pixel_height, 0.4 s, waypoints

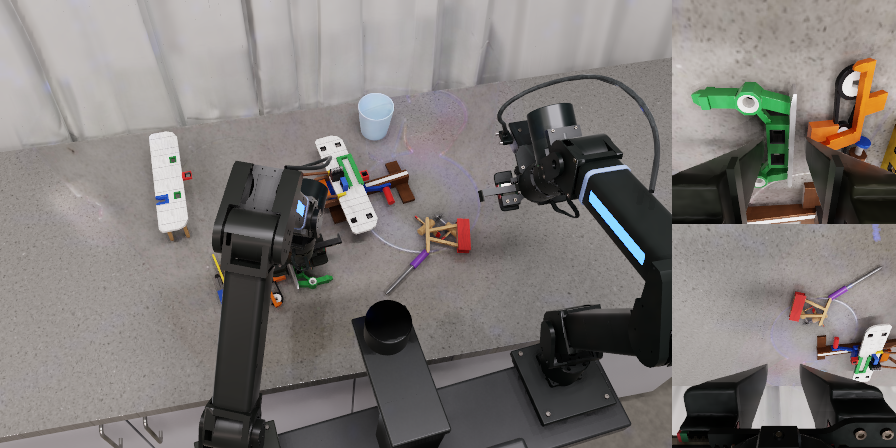R 293 894 603, -8 91 40, -98 0 -19, 33. L -80 1126 593, -11 98 16, -95 -5 -32, 34. Camera 1146, 0 85 52, 100 0 0

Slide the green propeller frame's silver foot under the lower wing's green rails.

R517195252500499499499 L295265021502500499466
